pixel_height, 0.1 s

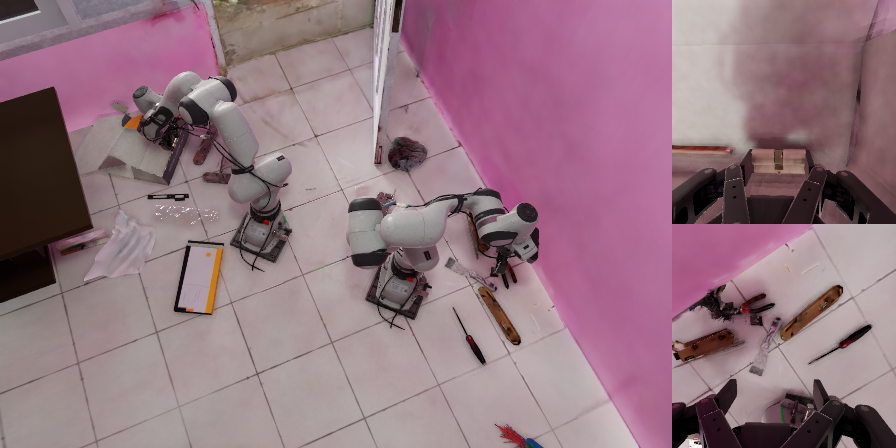R 579 1900 810, 0 100 -1, -19 -1 -98, 89. L -703 2196 1488, 17 98 -4, 22 0 98, 61. Camera 2214, 1 90 45, 100 -1 0

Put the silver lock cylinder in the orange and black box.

R497259313 L176144017500500500514
